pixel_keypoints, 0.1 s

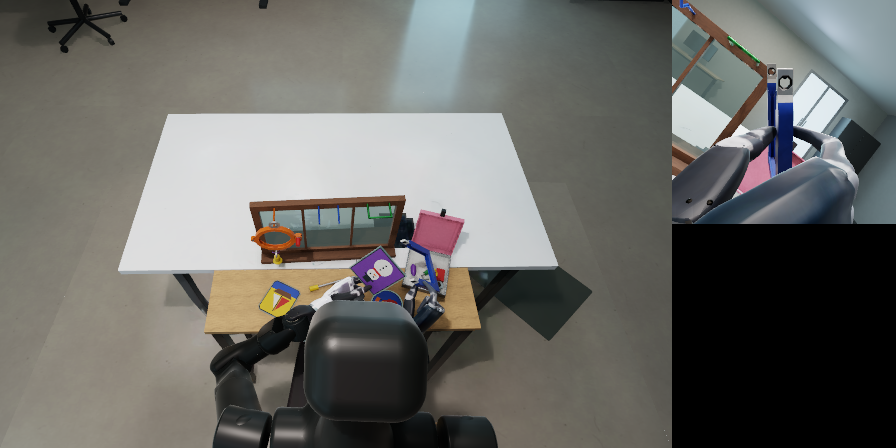R 231 159 1080, -7 -96 26, 79 -21 -58, 13, tips 1 94 166, 1 131 180, -12 97 120, -32 101 120, -51 103 118. L 94 160 1035, 84 -18 -52, 40 -43 81, 3, tips -13 116 153, -13 149 158, 5 116 106, 20 117 104, 41 119 104. Camera 1200, 1 -56 -83

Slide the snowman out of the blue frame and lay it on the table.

R589654500581588497587586503t500500500i500499500 L496609518534596525532600531i500500500m500500500
